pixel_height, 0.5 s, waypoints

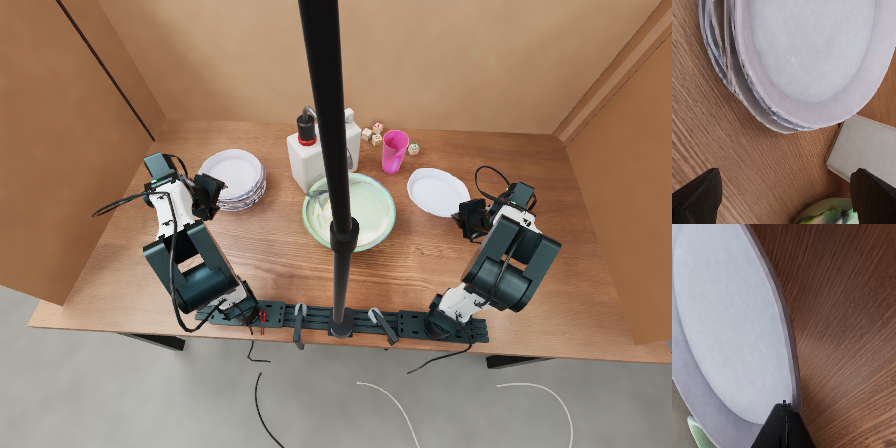R 359 777 471, -31 75 58, 19 65 -74, 2. L -320 725 498, 22 79 57, 37 -60 70, 64. Camera 878, 1 87 49, 100 -1 0

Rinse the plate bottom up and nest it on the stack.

R419209168519474499498 L257205191511516508501
